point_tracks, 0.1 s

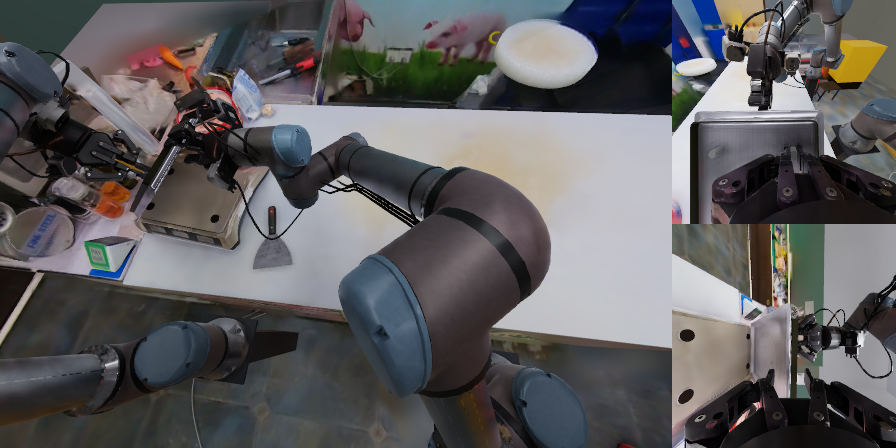R -361 -170 574, -94 -7 34, -27 -43 -86, 51. L -444 -118 581, 70 41 58, -21 90 -38, 13. Camera 752, -7 -40 -91
0: (220.4, 148.9, 0.534)
1: (191.6, 160.3, 0.605)
2: (166.7, 139.3, 0.544)
10: (79.2, 142.6, 0.511)
11: (142.5, 179.4, 0.574)
12: (149.6, 167.8, 0.587)

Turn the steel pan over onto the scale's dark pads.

0: (211.2, 149.5, 0.542)
1: (183.5, 160.7, 0.612)
2: (158.4, 139.9, 0.552)
10: (79.2, 142.7, 0.511)
11: (143.9, 177.1, 0.577)
12: (148.2, 170.0, 0.585)
